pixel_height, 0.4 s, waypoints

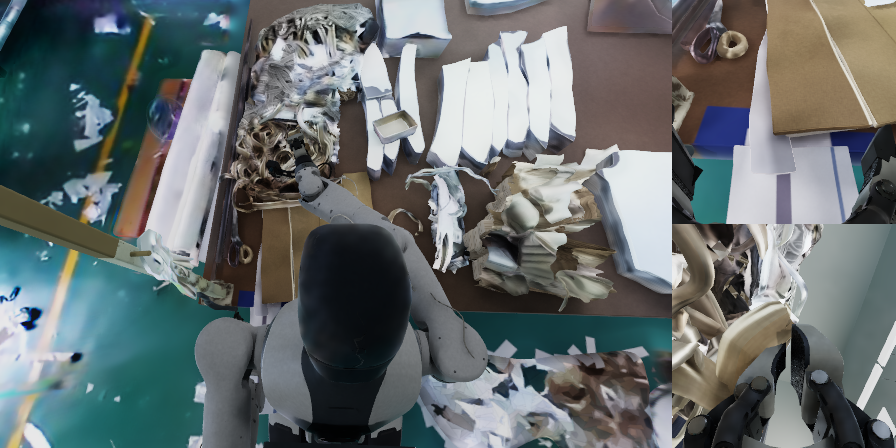R -147 978 661, -30 17 94, -18 -98 12, 3. L -252 1095 86, 3 17 99, 100 -1 -3, 121. Camera 1166, 0 94 33, 100 1 0

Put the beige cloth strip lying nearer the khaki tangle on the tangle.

R293140176498499497497 L259311071
